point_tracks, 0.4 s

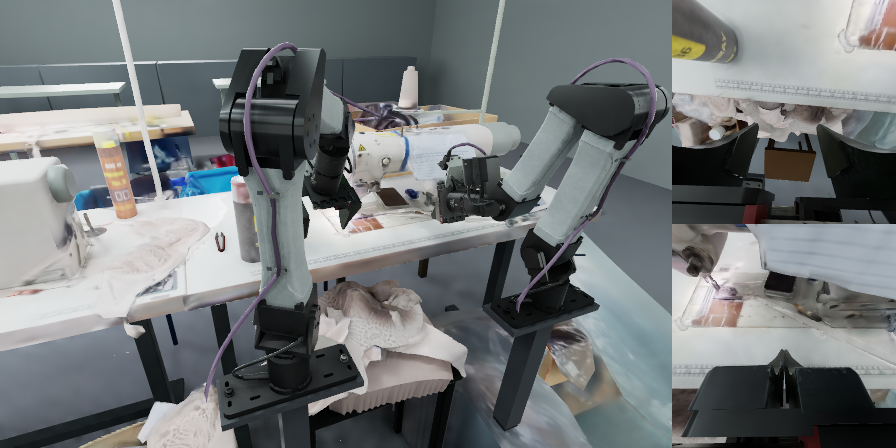R 257 -27 967, -34 -10 94, 93 -17 32, 0. L -28 5 805, -19 61 77, 90 -20 38, 86. Camera 480, 0 -89 -46
0: (466.1, 217.3, 0.855)
1: (432.0, 214.1, 0.964)
2: (438.6, 212.8, 0.970)
10: (333.8, 188.4, 0.713)
11: (345.2, 221.5, 0.825)
12: (300.2, 231.3, 0.785)

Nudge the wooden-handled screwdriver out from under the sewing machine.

0: (466.5, 214.4, 0.862)
1: (433.3, 214.0, 0.972)
2: (439.2, 210.3, 0.978)
10: (333.8, 188.4, 0.713)
11: (345.5, 221.6, 0.826)
12: (300.0, 231.4, 0.785)
